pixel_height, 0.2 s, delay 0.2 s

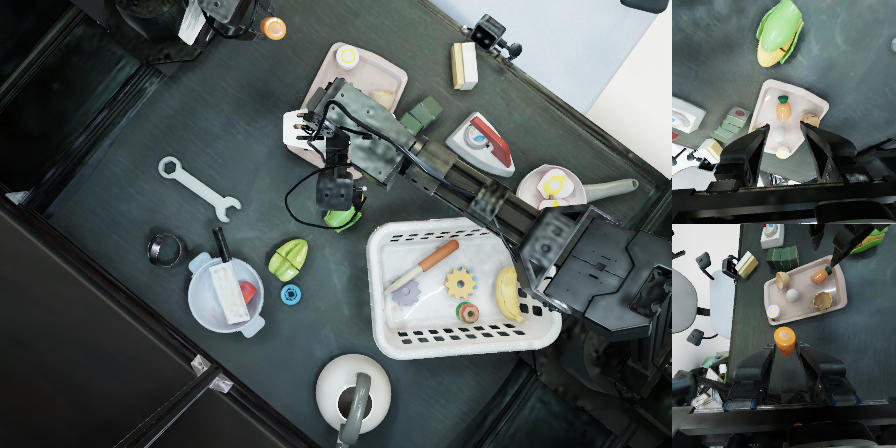R -102 618 349, 65 75 -9, -52 36 -78, 26. L 10 673 194, 3 100 9, -100 3 2, 46. Camera 757, 0 100 8, 100 0 0

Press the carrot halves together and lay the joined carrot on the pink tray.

R267025138501500500474 L340139068502498502501
